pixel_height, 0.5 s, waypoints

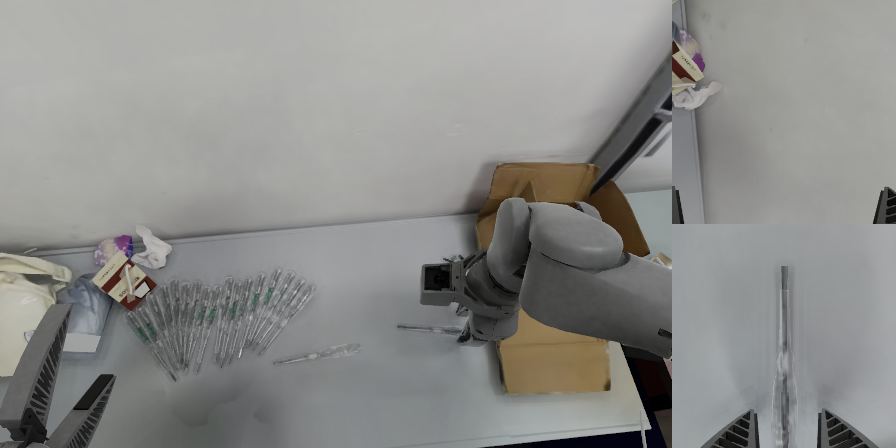R 190 745 201, 0 100 1, 10 -1 100, 36. L -279 504 111, 0 35 94, 1 -94 35, 119. Camera 782, -2 89 46, 100 2 0

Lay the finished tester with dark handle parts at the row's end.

R460330017500500500499 L084351278500500500499
